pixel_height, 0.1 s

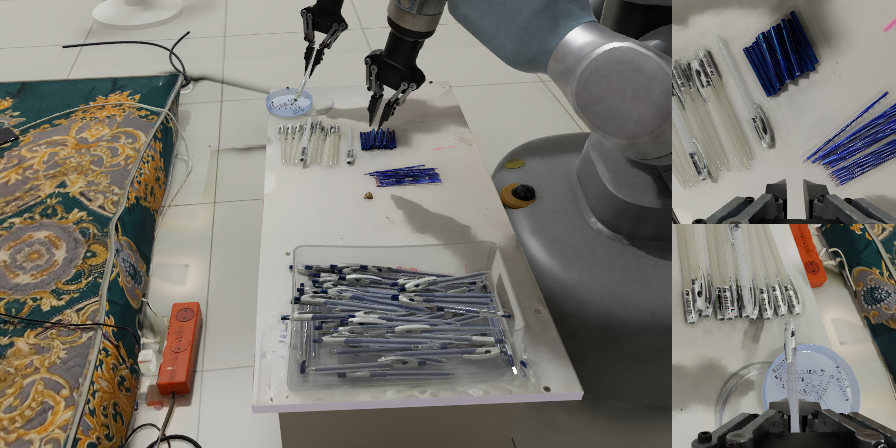R -57 543 1137, -31 88 -37, -94 -24 23, 8. L 60 509 880, -23 96 14, 85 27 -45, 13. Camera 609, 0 63 78, 100 1 0

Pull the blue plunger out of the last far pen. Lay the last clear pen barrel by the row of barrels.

R306076066490493499494 L371125117495512503499
